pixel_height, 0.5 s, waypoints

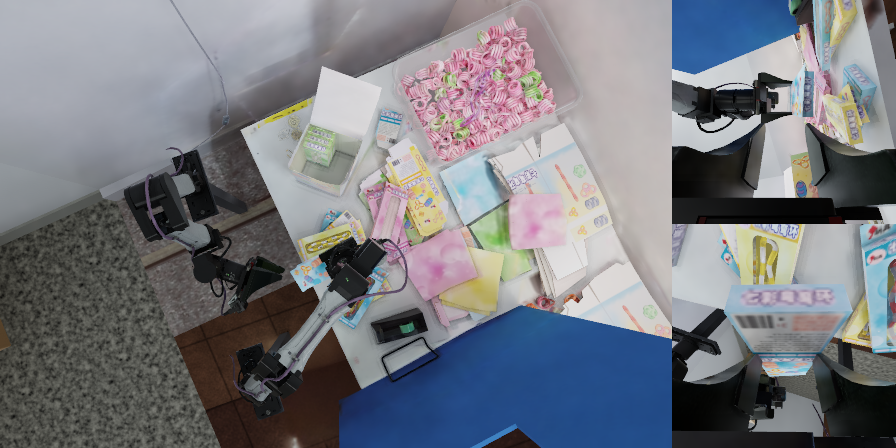R -12 1150 -31, -10 96 25, 48 27 -84, 61. L -158 1146 -60, 94 9 -33, 2 95 31, 49. Camera 1284, 0 100 7, 100 0 0

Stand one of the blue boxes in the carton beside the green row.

R328264145503499505489 L277275122512506500501
